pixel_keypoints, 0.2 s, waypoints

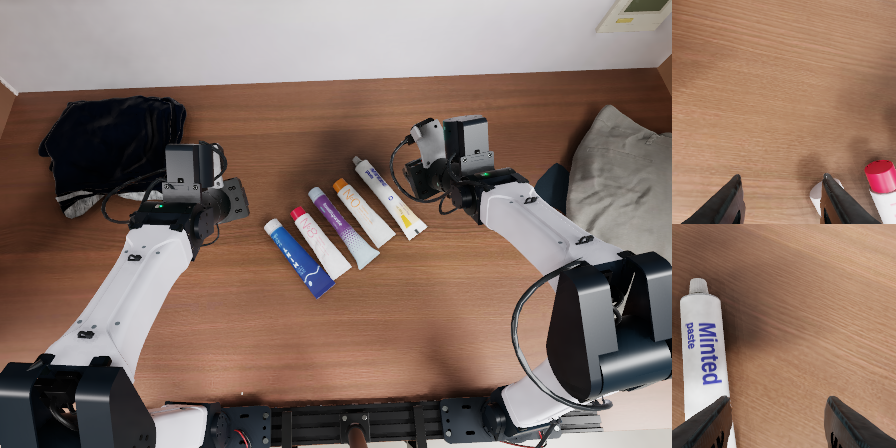R 160 -112 788, -28 -27 92, 89 -43 14, 44. L -197 -50 738, 3 -21 98, 97 -22 -8, 38. Camera 796, -1 -36 -93

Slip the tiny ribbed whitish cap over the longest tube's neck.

R655437462607429476641414468 L372477500408456500380465500
